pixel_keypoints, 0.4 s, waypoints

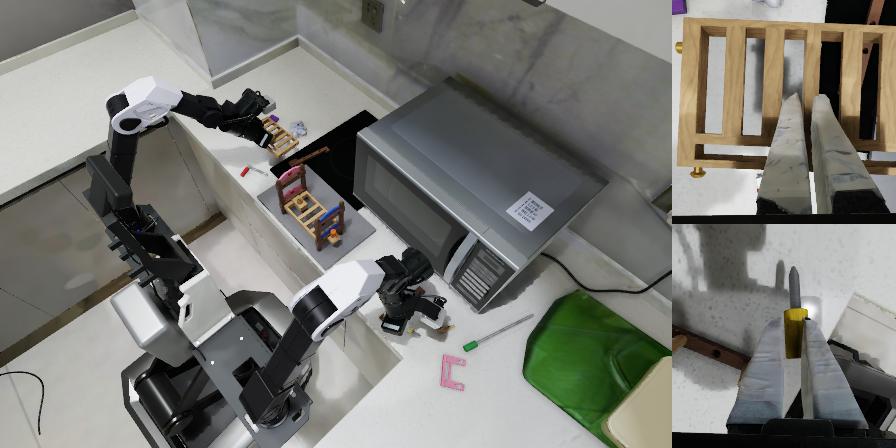R 171 246 942, 34 67 66, -44 73 -52, 15. L -202 -267 1195, 44 0 90, 71 61 -35, 8. Camera 989, 0 -53 -85

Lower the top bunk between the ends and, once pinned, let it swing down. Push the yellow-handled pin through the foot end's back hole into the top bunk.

R545601468560612489561624499 L416356388446370398442365396
